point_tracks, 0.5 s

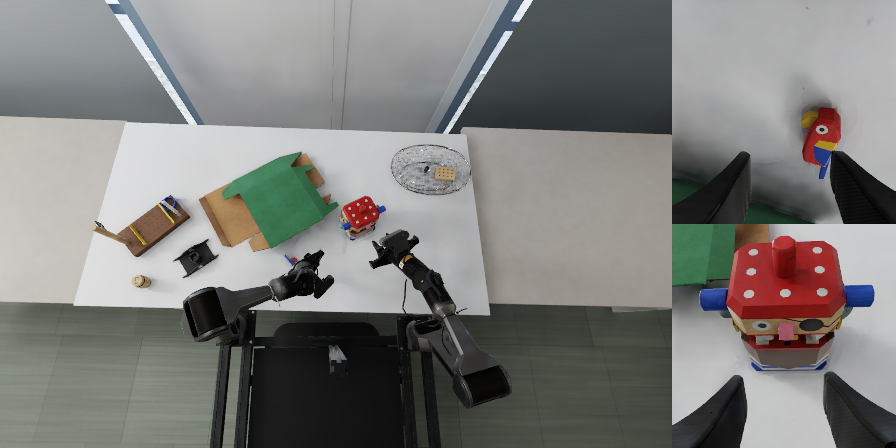R 145 53 974, -41 -42 81, 87 -45 21, 45. L -108 140 1038, -10 -6 99, -71 70 -3, 48. Camera 1108, 3 -32 -95
0: (404.4, 260.3, 0.877)
1: (373.2, 245.7, 0.968)
2: (390.6, 236.0, 0.981)
10: (304.1, 273.6, 0.919)
11: (296.7, 272.8, 1.037)
12: (311.2, 258.5, 1.039)

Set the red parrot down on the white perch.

0: (404.4, 260.2, 0.877)
1: (373.3, 245.6, 0.968)
2: (390.4, 236.1, 0.981)
10: (305.4, 277.6, 0.935)
11: (291.5, 272.9, 1.046)
12: (308.5, 262.0, 1.056)
